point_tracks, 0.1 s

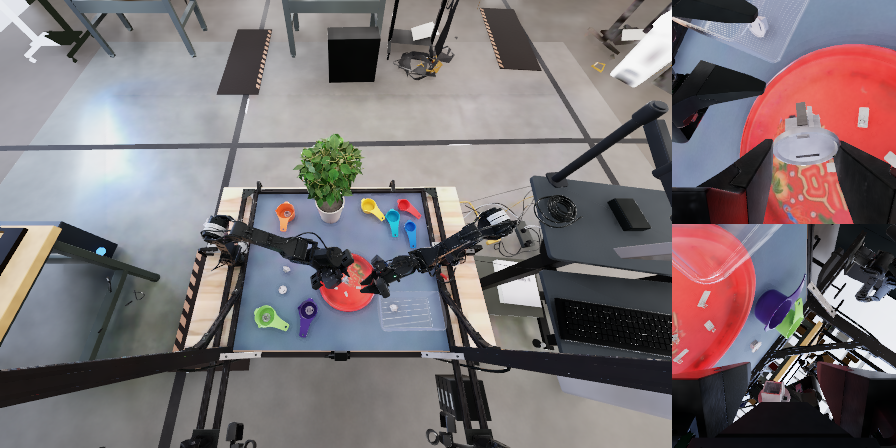R 102 236 878, -87 45 21, -11 22 -97, 51. L 29 203 891, 62 52 58, -75 61 25, 32. Camera 1035, 0 -43 -90
0: (392.8, 273.9, 0.853)
1: (363.4, 282.7, 0.912)
2: (363.4, 291.9, 0.843)
10: (323.1, 264.0, 0.821)
11: (338.5, 281.3, 0.898)
12: (349.0, 273.6, 0.885)

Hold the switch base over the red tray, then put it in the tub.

0: (392.9, 273.9, 0.853)
1: (363.4, 282.6, 0.912)
2: (363.4, 291.9, 0.843)
10: (328.3, 267.9, 0.805)
11: (347.9, 281.9, 0.877)
12: (351.9, 278.8, 0.872)
